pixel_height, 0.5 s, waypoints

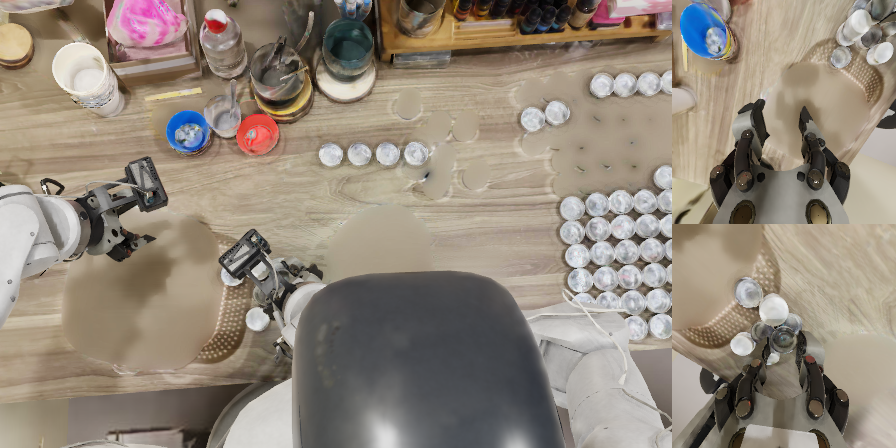R -81 1304 117, -30 90 32, 72 0 69, 36. L -287 1241 196, 40 89 19, 42 1 -91, 43. Camera 1342, 0 99 16, 100 0 0

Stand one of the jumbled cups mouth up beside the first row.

R292263072500501500498 L174248098507507511499
